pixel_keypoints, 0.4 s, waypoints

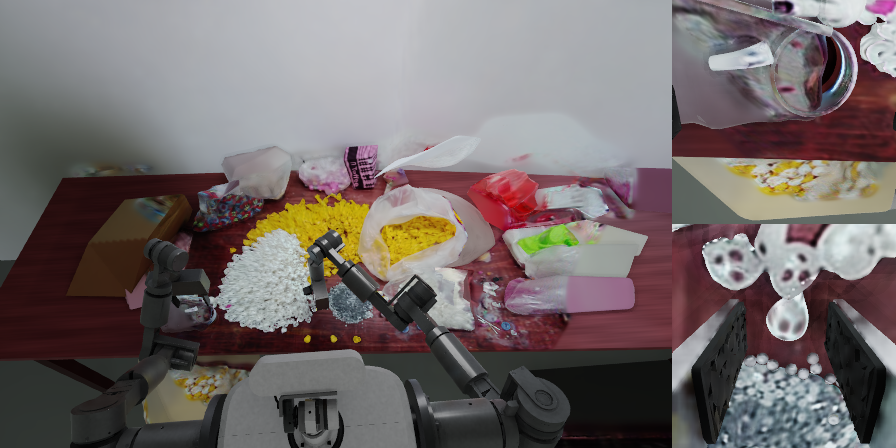R -61 285 1342, 1 62 79, -21 -77 60, 34. L -486 266 1215, 2 63 78, 100 -5 2, 94. Camera 1252, -1 -62 -79

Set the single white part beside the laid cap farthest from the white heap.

R482592506485621511484609501 L345591500375615500341618500
